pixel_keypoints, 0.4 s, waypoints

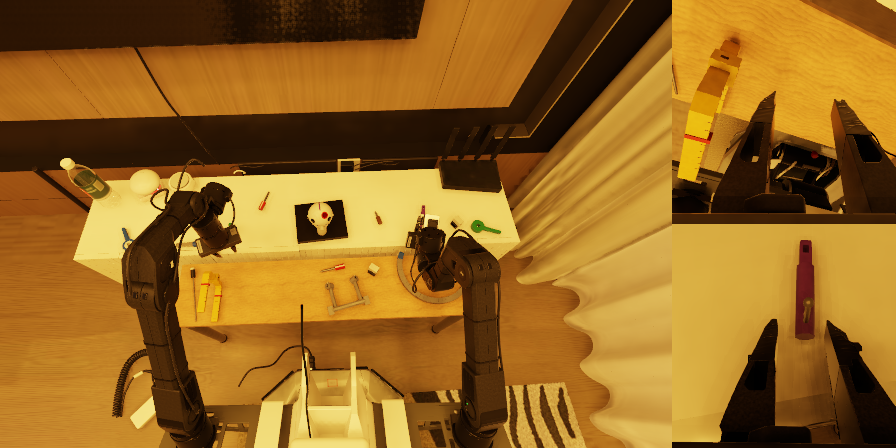R 277 15 1055, 14 -54 83, 99 14 -7, 27. L -298 79 907, 2 49 87, 91 -37 19, 32. Camera 982, 0 -45 -89

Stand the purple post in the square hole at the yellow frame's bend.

R589541500579505500593508500 L352533468378559467362561477
